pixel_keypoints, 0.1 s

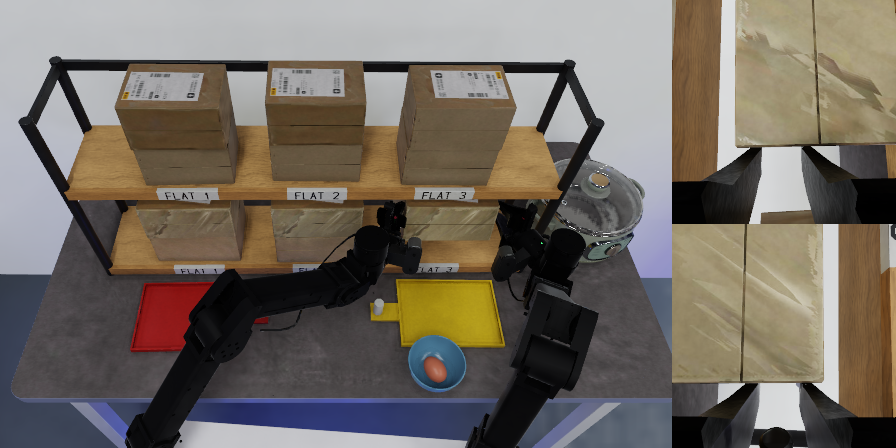R 346 -29 1132, -41 -69 60, 1 -66 -75, 28. L 135 -29 1128, 44 -65 61, -3 68 74, 28. Camera 1084, 2 -61 -79

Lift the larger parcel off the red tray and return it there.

R686544508642499499646480503 L548549500575505496578480491
